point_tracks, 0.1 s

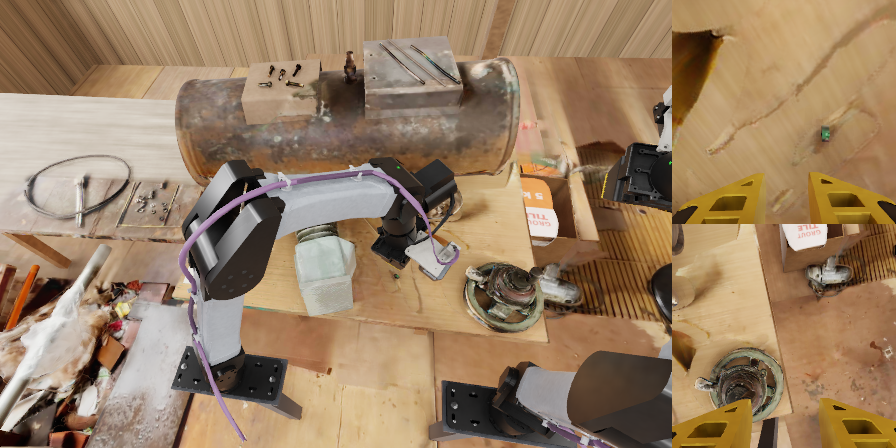R 404 -41 469, 22 15 96, 94 24 -25, 29. L 137 64 699, 23 50 83, -61 74 -28, 17. Camera 694, -7 -55 -83
0: (704.4, 167.1, 0.354)
1: (612.6, 190.2, 0.476)
2: (654.7, 198.1, 0.463)
10: (399.2, 226.3, 0.599)
11: (398.6, 262.8, 0.694)
12: (408.8, 248.8, 0.704)

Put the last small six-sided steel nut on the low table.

0: (704.3, 167.1, 0.354)
1: (612.7, 190.2, 0.475)
2: (654.4, 198.0, 0.463)
10: (398.2, 233.2, 0.602)
11: (396.8, 269.5, 0.696)
12: (407.0, 256.2, 0.707)
